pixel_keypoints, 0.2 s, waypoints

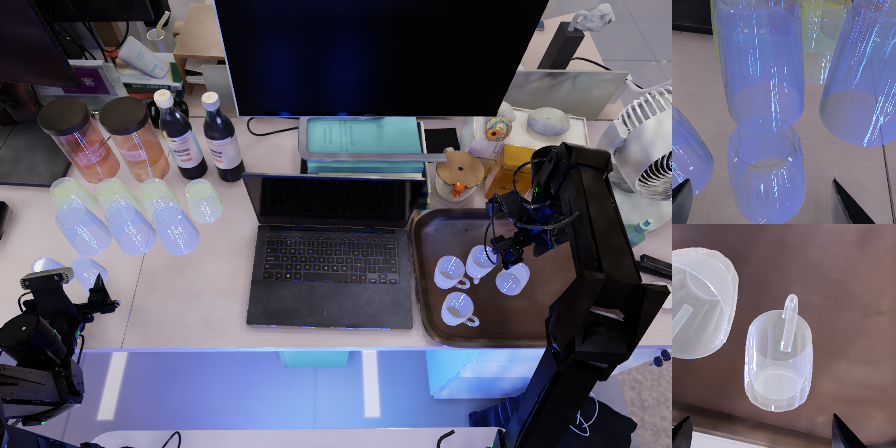R 348 66 837, 3 63 78, 92 -33 23, 65. L -481 110 839, -19 -62 76, 98 -16 11, 67. Camera 847, 2 -51 -86

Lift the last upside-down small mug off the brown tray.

R705492506666567503705541505 L226672491271588494220599494
